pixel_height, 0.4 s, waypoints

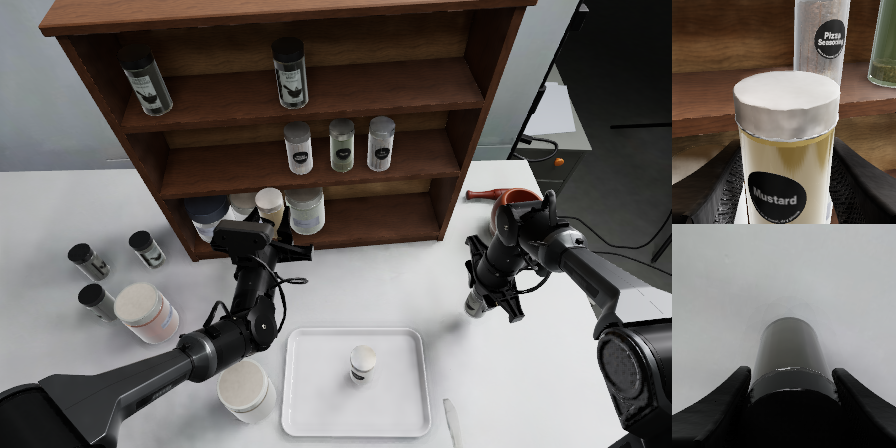R 258 685 326, 1 100 -2, 26 -2 -97, 42. L -119 545 413, 14 5 99, 99 0 -14, 42. Camera 778, -2 81 58, 100 2 0

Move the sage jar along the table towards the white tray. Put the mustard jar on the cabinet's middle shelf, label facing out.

R474301074502512501458 L224196278503469499458
